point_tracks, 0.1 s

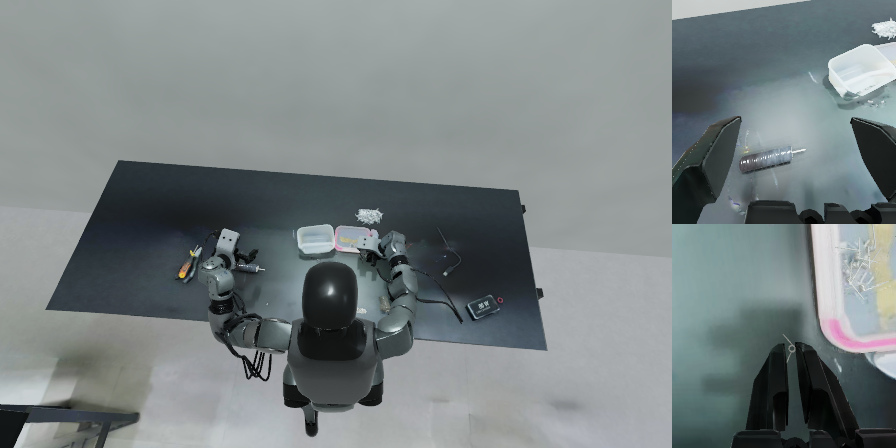R 117 124 1291, -42 41 81, 21 -83 52, 6. L -283 69 1110, 31 -35 88, 93 32 -20, 82. Camera 1197, 2 -49 -87
0: (386.7, 246.9, 1.193)
1: (368.2, 262.2, 1.284)
2: (369.4, 255.7, 1.298)
10: (220.5, 264.0, 1.004)
11: (258.4, 252.2, 1.100)
12: (229.4, 241.2, 1.121)

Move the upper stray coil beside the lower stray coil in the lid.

0: (386.8, 246.5, 1.192)
1: (368.2, 260.9, 1.284)
2: (369.2, 255.7, 1.295)
10: (220.5, 264.0, 1.004)
11: (258.4, 252.1, 1.100)
12: (229.3, 241.2, 1.120)
